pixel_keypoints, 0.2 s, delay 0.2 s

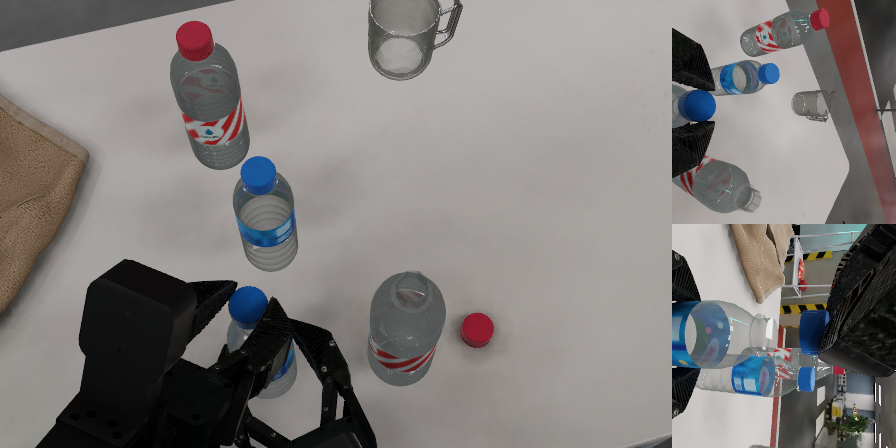R -70 100 772, -43 -68 59, 90 -40 18, 53. L -65 59 654, 31 -41 86, 92 35 -17, 30. Camera 824, 0 -41 -91

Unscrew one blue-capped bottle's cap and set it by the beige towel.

R477838500389692501454646499 L283804490391673493346643490
